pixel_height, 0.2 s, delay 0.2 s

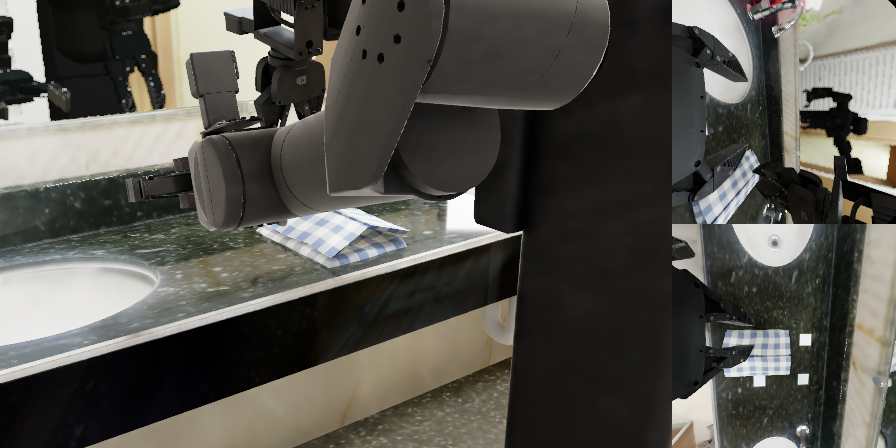R -58 258 1029, -2 97 24, 80 -13 58, 39. L -184 242 886, -43 27 86, 89 -2 45, 108. Camera 380, 0 32 95, 100 0 0

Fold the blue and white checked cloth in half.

done
